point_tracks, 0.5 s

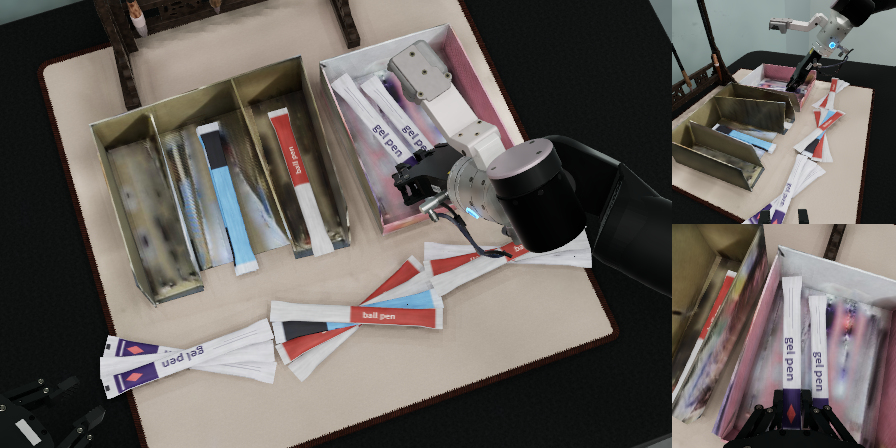R 82 -63 1034, -32 -16 93, 81 -56 19, 17. L -224 157 848, 64 -42 64, 69 68 -25, 28. Camera 1000, 0 -33 -95
0: (464.0, 177.7, 0.922)
1: (399.5, 174.6, 1.030)
2: (427.2, 155.3, 1.037)
10: (-43.7, 485.1, 0.772)
11: (96.6, 423.8, 0.842)
12: (62.3, 383.8, 0.854)

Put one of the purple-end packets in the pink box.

0: (461.6, 184.2, 0.938)
1: (400.2, 181.0, 1.048)
2: (424.2, 164.3, 1.054)
10: (-43.9, 484.8, 0.771)
11: (96.4, 423.5, 0.842)
12: (62.2, 383.6, 0.854)
